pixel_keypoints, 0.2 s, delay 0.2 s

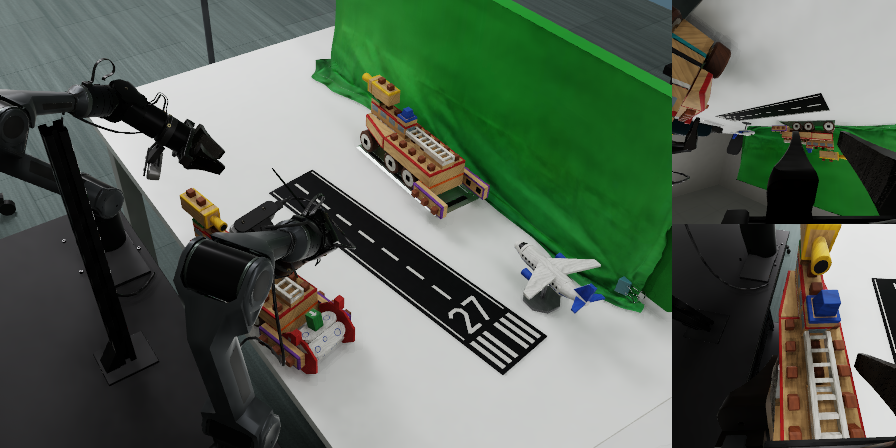R -126 80 1233, -44 30 84, 69 -48 54, 99. L -237 -127 1425, 76 45 46, -13 -59 79, 52. Camera 994, 0 -74 -67

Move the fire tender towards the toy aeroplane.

R453541505399599503452543506 L330359500382390502382421498
